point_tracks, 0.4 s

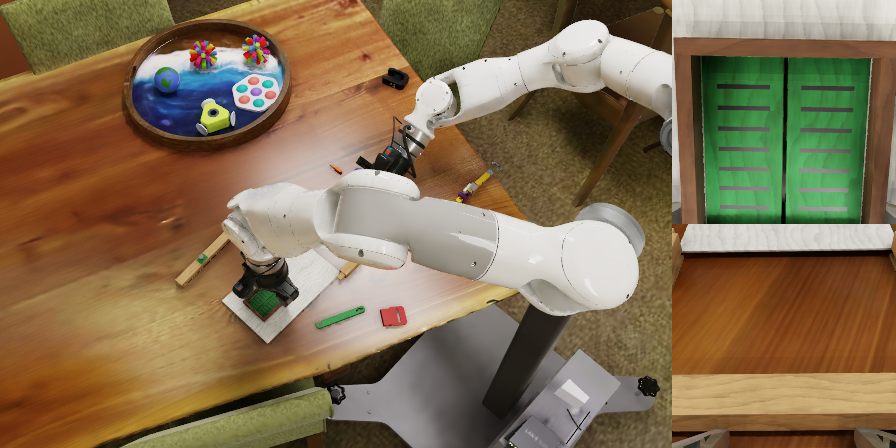R 55 -30 1400, -58 80 14, -73 -59 35, 43. L -131 140 1294, 0 51 86, -74 -58 34, 64. Camera 1204, 0 -51 -86
0: (391.2, 167.7, 1.383)
1: (370.5, 218.9, 1.388)
2: (349.9, 202.8, 1.411)
10: (268.4, 264.8, 1.190)
11: (259.9, 278.3, 1.308)
12: (287.9, 302.9, 1.279)

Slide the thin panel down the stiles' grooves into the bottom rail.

0: (391.2, 167.7, 1.383)
1: (370.6, 218.9, 1.389)
2: (349.8, 202.7, 1.411)
10: (270.4, 263.5, 1.193)
11: (268.6, 283.0, 1.304)
12: (282.9, 295.5, 1.289)
